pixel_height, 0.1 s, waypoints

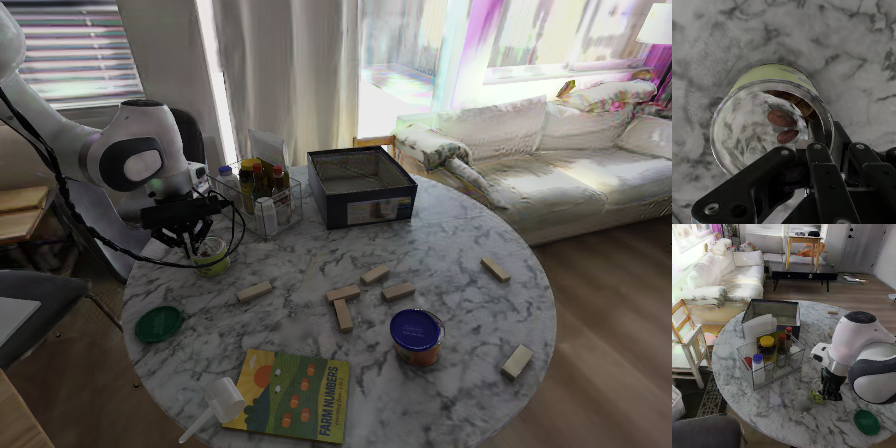R -335 507 596, 0 100 0, -91 0 -42, 8. Camera 565, 1 58 82, 100 -1 0

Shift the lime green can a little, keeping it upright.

R191253057499500500515
